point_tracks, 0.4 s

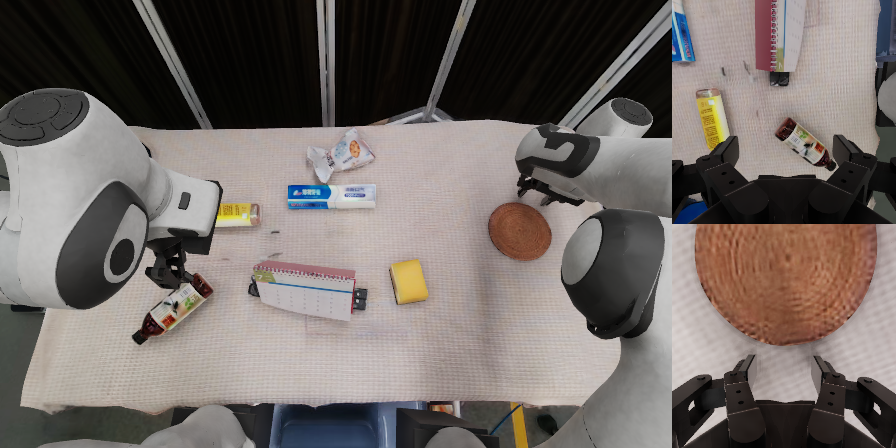R 504 -71 920, 0 37 93, -90 -41 16, 50. L -230 41 582, -1 39 92, -8 92 -39, 85. Camera 860, -1 -37 -93
0: (561.5, 172.3, 0.809)
1: (547.9, 201.4, 0.915)
2: (520.8, 190.7, 0.926)
10: (159.9, 220.0, 0.472)
11: (185.1, 281.6, 0.562)
12: (200.4, 219.7, 0.602)

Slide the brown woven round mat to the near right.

0: (556.8, 174.6, 0.824)
1: (543.3, 202.4, 0.931)
2: (516.8, 191.7, 0.941)
